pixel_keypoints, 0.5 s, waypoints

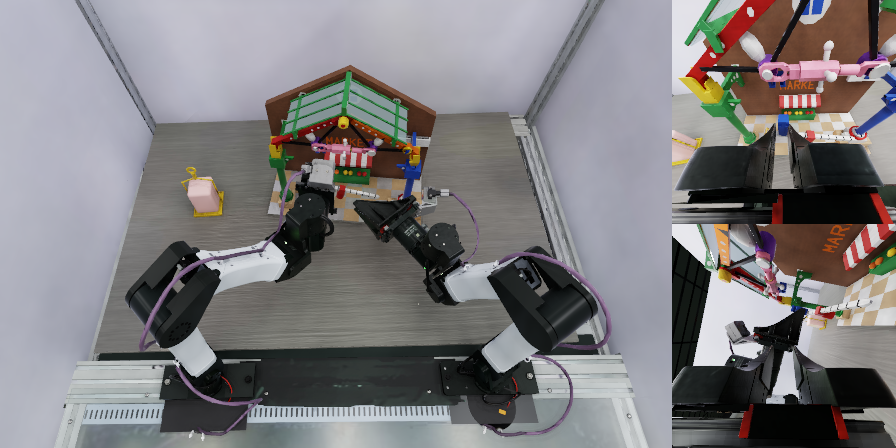R 55 -38 893, -64 -72 27, 2 33 94, 29. L -32 -100 954, 11 -83 55, 99 10 -4, 15. Camera 966, -2 -50 -87

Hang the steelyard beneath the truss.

R564534499526466502525478496 L480485490490418484481418484
